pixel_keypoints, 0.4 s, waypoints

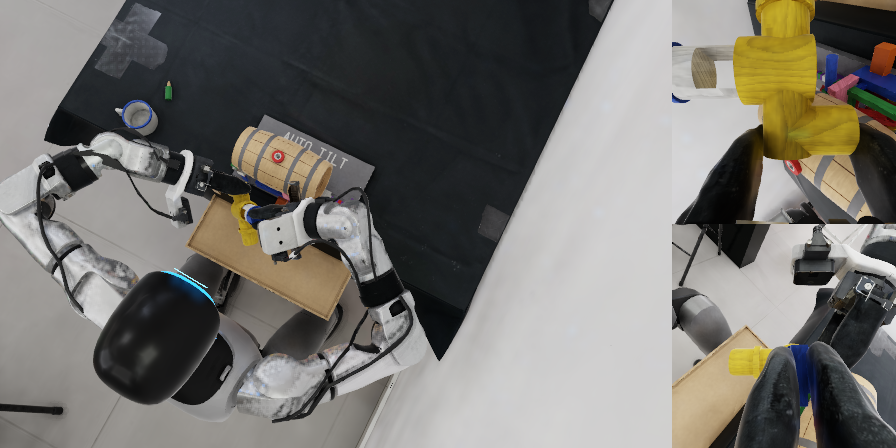R -125 -7 1002, -85 -2 53, -15 -95 -29, 9. L -166 -59 1074, 83 24 50, -47 -18 87, 47. Camera 1220, 0 -19 -98

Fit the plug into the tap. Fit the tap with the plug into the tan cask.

R482495506421501505419483507 L335418500400446482404449519
